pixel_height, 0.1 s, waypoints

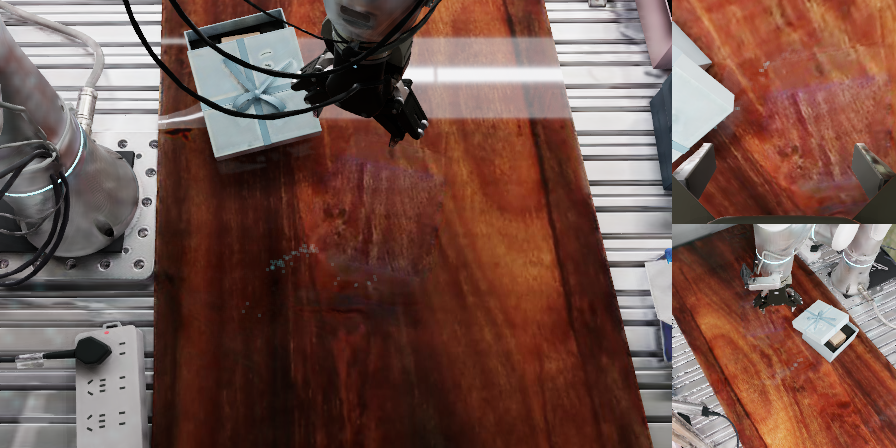R 20 716 410, -4 100 0, 91 4 -41, 96. Camera 828, -1 93 37, 100 1 0

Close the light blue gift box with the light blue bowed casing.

R316141087501462504501
